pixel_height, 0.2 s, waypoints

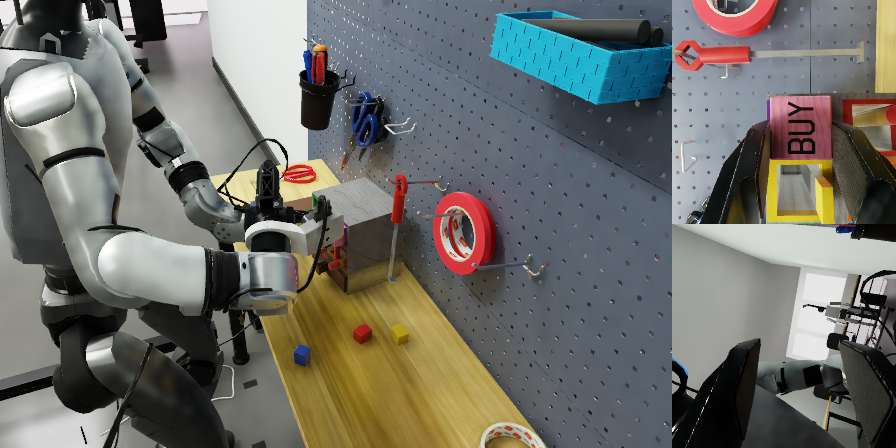R -86 335 625, -7 -35 93, 2 93 36, 47. L -9 482 716, 99 1 -12, -1 100 0, 34. Camera 605, 0 55 84, 100 0 0

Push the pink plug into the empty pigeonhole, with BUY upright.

R271179271499501499501 L332231123501499500487
